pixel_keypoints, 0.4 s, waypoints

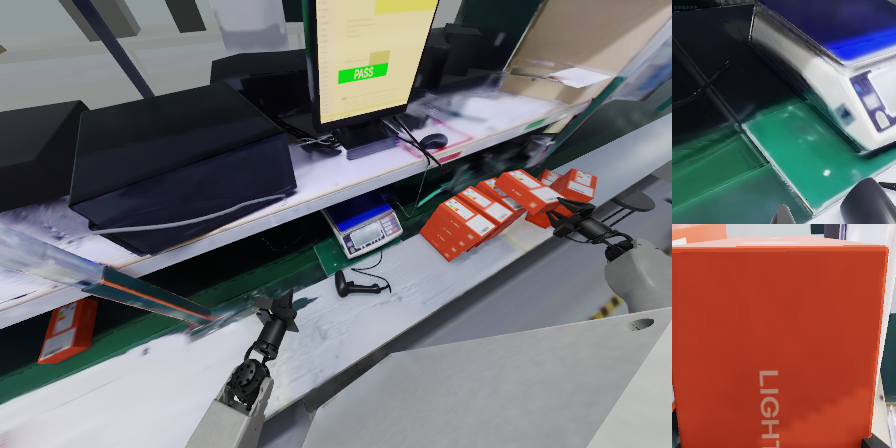R 780 -68 674, -36 -72 59, -1 -63 -77, 51. L -134 206 559, 22 -60 77, 97 4 -24, 0. Base. Head -29 54. Camera 791, 0 -59 -81

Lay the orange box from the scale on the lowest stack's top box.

R756506501710479494724461506 L436667500458604501452602501 B500500499
